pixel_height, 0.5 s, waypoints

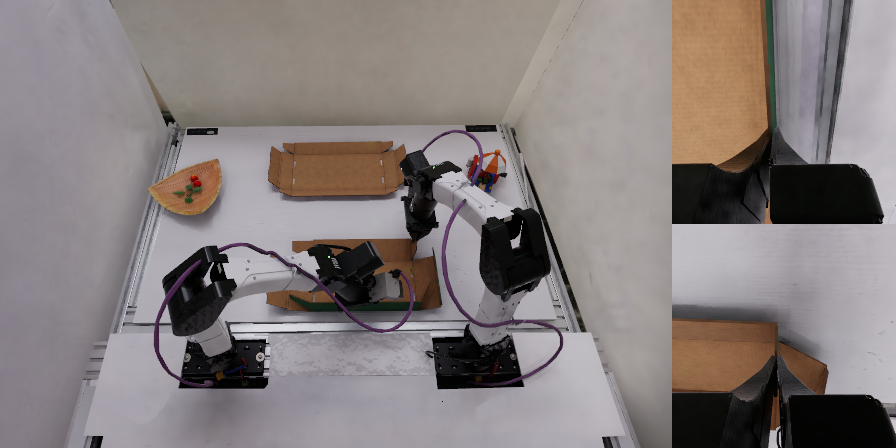R 198 879 479, -4 99 11, 100 3 3, 2. L 35 903 300, 43 90 -3, 1 -3 -100, 2. Camera 937, -1 86 51, 100 1 0

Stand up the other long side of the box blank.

R413244069545503501498 L355302034504499500498
